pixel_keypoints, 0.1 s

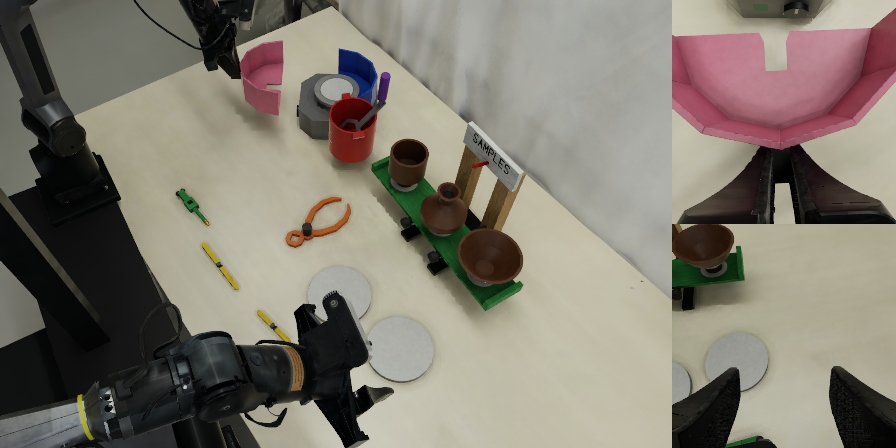R 40 174 676, 69 17 71, 36 77 -53, 56. L -203 -310 1125, 26 57 78, -1 81 -58, 10. Camera 870, 1 -57 -82

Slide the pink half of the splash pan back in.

R460721500521673502548765498 L384188496409271499411261493
